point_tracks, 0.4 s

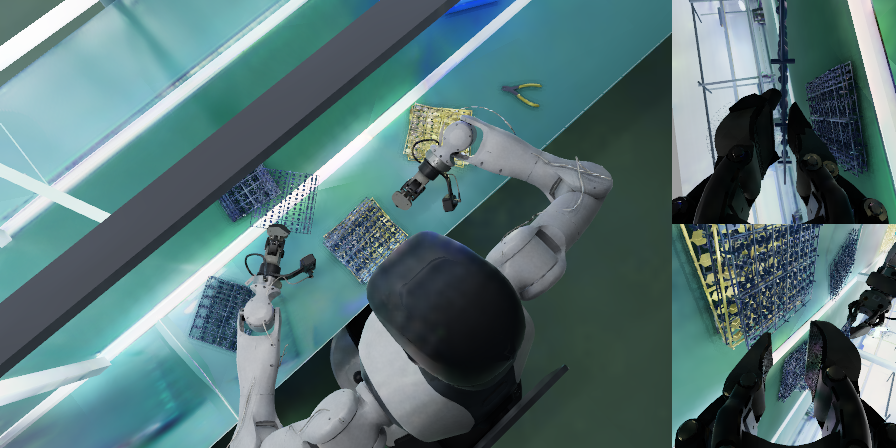R 181 -58 1277, -57 70 43, -37 25 -89, 26. L -158 13 1267, 16 -90 40, -5 40 92, 5. Camera 1394, 0 -17 -99
0: (428.0, 171.6, 1.225)
1: (402.0, 201.8, 1.298)
2: (398.1, 205.2, 1.257)
10: (270.3, 269.1, 1.219)
11: (280.0, 230.4, 1.278)
12: (279.4, 227.0, 1.256)

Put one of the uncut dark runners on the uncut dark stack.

0: (428.0, 171.5, 1.225)
1: (402.1, 201.7, 1.298)
2: (398.1, 205.2, 1.257)
10: (266.5, 259.8, 1.227)
11: (268.8, 220.9, 1.284)
12: (267.8, 218.0, 1.266)
